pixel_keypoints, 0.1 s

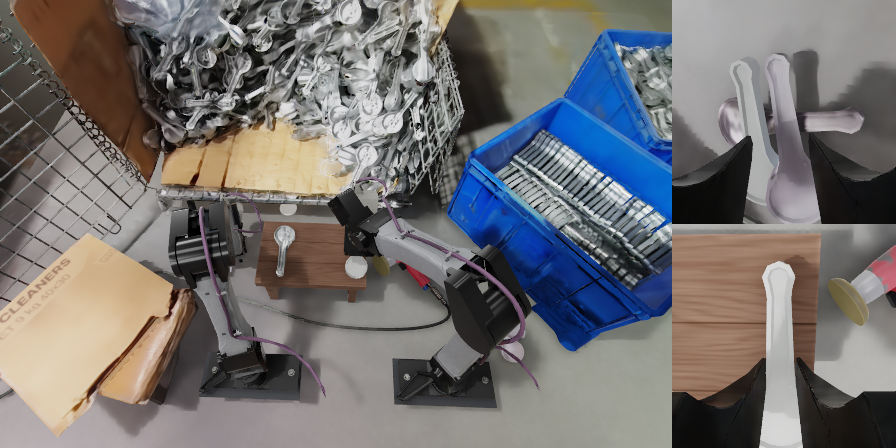R 54 62 925, -2 2 100, 100 5 2, 21. L -350 73 1070, -50 -6 86, 86 8 50, 43. Camera 1006, 0 -51 -86

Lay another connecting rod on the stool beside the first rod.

R525541509518537508526539507 L395549510394541507372541506
